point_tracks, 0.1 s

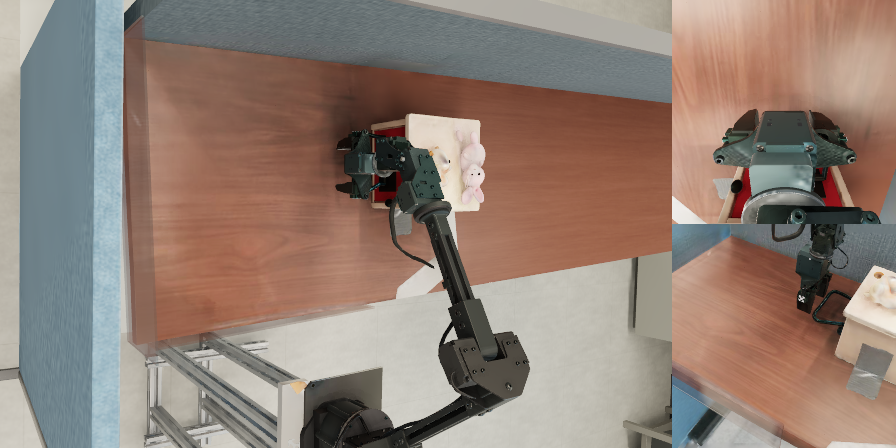R 17 -87 872, -55 -3 83, 0 -100 -4, 52. Camera 762, 55 4 -83
0: (397.6, 162.1, 0.772)
1: (347.1, 190.3, 0.873)
2: (347.1, 142.8, 0.871)

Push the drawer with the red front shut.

0: (398.7, 161.2, 0.727)
1: (345.3, 189.1, 0.830)
2: (345.3, 138.2, 0.824)
